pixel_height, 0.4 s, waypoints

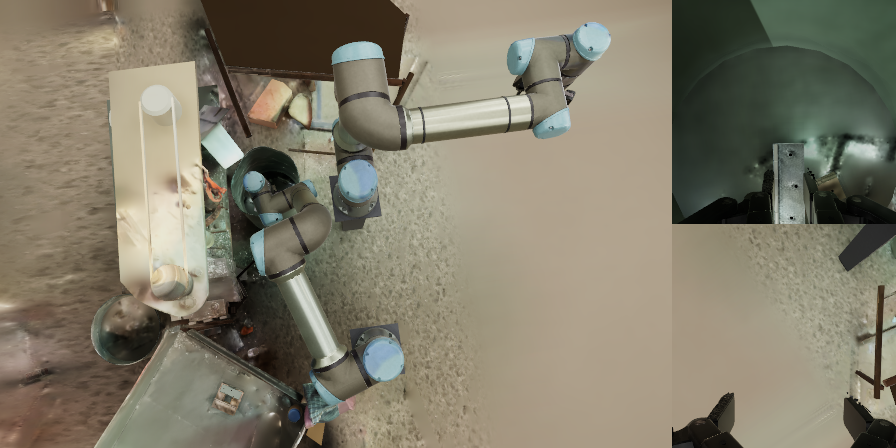R 545 1229 548, 0 100 0, -88 0 47, 88. L -278 1902 434, 3 100 7, -100 2 9, 25. Camera 2060, 0 99 16, 100 0 0

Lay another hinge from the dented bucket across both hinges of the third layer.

R532101831500500500501 L267179289524496501475
